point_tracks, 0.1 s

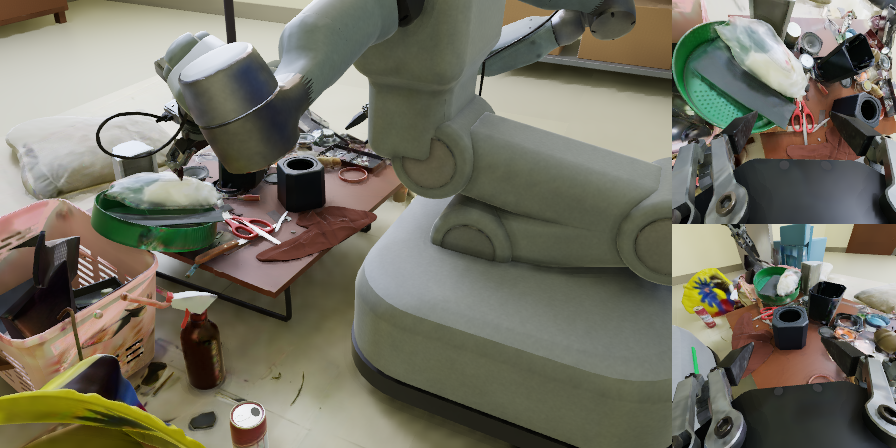R 47 -209 1423, -80 58 -13, -45 -46 77, 94. L -266 -113 1186, -18 45 88, 70 -57 43, 95. Camera 709, 0 -86 -52
0: (396.2, 107.0, 1.438)
1: (368.0, 143.8, 1.379)
2: (344.7, 127.2, 1.466)
10: (199.5, 131.0, 1.081)
11: (223.5, 151.5, 1.211)
12: (176.7, 182.3, 1.161)

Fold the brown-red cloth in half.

0: (393.2, 116.3, 1.430)
1: (367.2, 153.4, 1.367)
2: (342.3, 138.1, 1.444)
10: (206.2, 136.5, 1.080)
11: (233.4, 161.0, 1.205)
12: (190.2, 190.6, 1.160)
